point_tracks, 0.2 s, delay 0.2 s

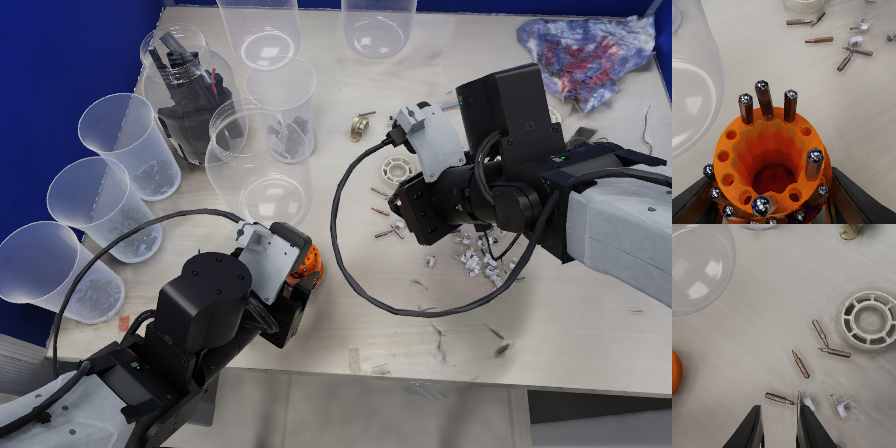R 80 -28 541, -44 0 90, 80 -46 39, 18. L -53 55 556, 45 -37 81, 84 48 -25, 53. Camera 564, -2 -44 -90
0: (474.5, 194.7, 0.433)
1: (390.8, 207.9, 0.533)
2: (414.5, 194.0, 0.548)
10: (231.3, 321.9, 0.458)
11: (318.1, 283.5, 0.546)
12: (269.5, 253.9, 0.565)

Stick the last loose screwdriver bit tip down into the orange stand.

0: (466.2, 88.7, 0.473)
1: (419.6, 146.8, 0.584)
2: (444.9, 136.8, 0.591)
10: (231.3, 322.0, 0.458)
11: (314.6, 281.3, 0.548)
12: (273.1, 256.0, 0.563)
